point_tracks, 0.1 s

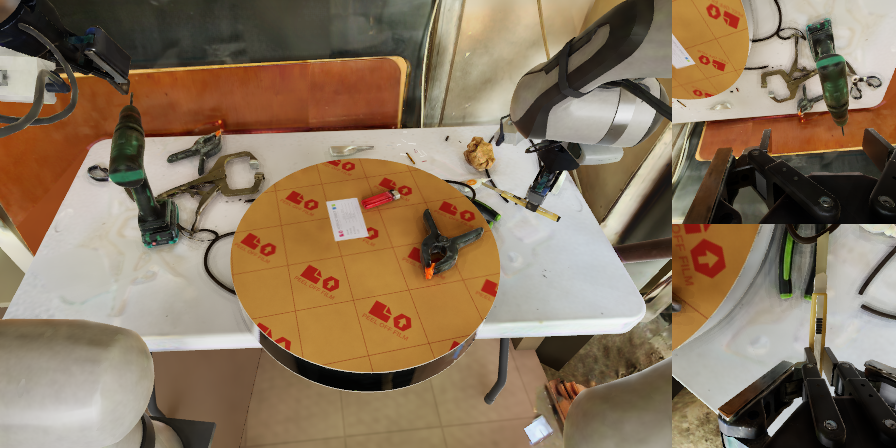R 386 -41 839, -1 66 75, 60 -60 53, 14. L -315 -177 559, 6 21 98, -100 -5 7, 88. Camera 694, -1 -66 -75
0: (559.2, 155.0, 0.748)
1: (531.1, 207.9, 0.830)
2: (537.4, 197.8, 0.848)
10: (23.1, 28.0, 0.442)
11: (54.3, 87.0, 0.563)
12: (133.9, 89.2, 0.556)

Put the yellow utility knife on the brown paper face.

0: (545.3, 143.8, 0.735)
1: (521.5, 197.4, 0.819)
2: (525.3, 191.5, 0.829)
